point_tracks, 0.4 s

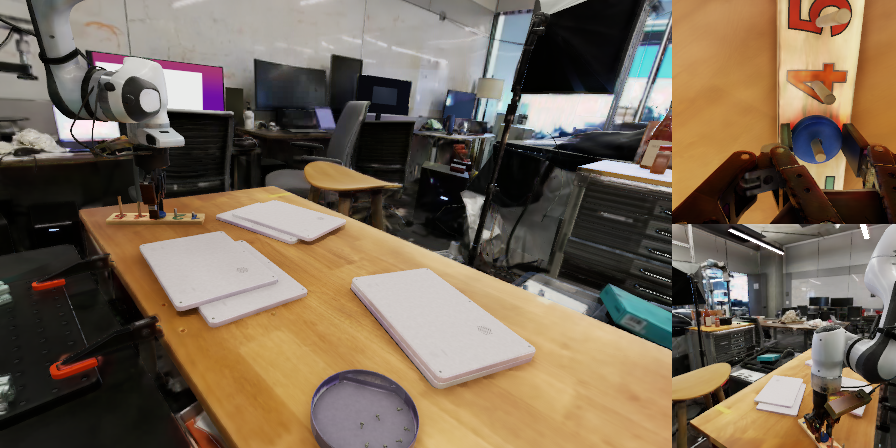R -449 -31 878, -9 94 34, -22 -35 91, 38. Camera 333, 8 -94 -34
0: (152.3, 163.7, 0.837)
1: (153.6, 215.2, 0.852)
2: (159.3, 207.9, 0.904)

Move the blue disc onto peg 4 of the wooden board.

0: (151.9, 159.4, 0.831)
1: (155.2, 208.9, 0.862)
2: (157.2, 206.5, 0.881)
